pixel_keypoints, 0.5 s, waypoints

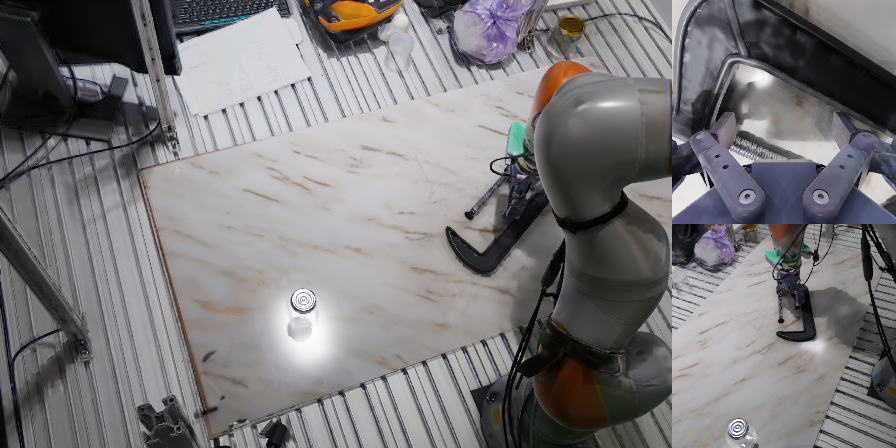R 396 -57 1567, -9 45 89, -22 86 -46, 88. Camera 1339, 9 -45 -89

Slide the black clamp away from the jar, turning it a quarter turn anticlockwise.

R729419508699428506719491508
